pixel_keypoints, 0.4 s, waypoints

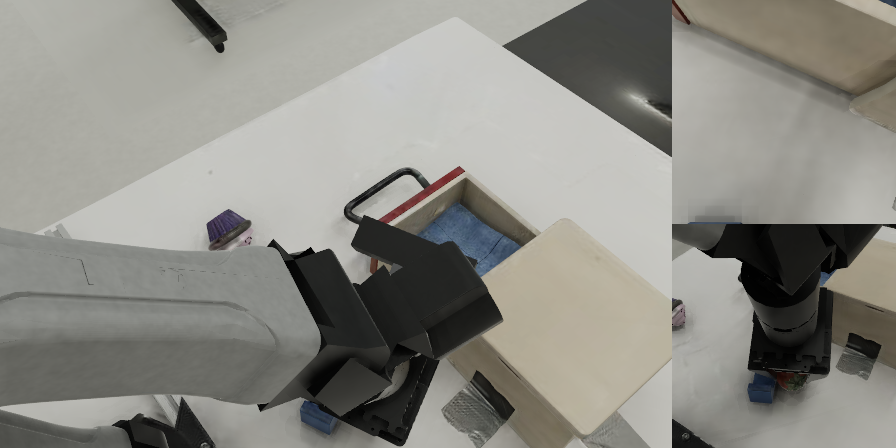R 26 164 573, 19 22 96, 89 37 -26, 36. Camera 585, 0 -59 -81

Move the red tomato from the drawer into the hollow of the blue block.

R501770463503745468551780472
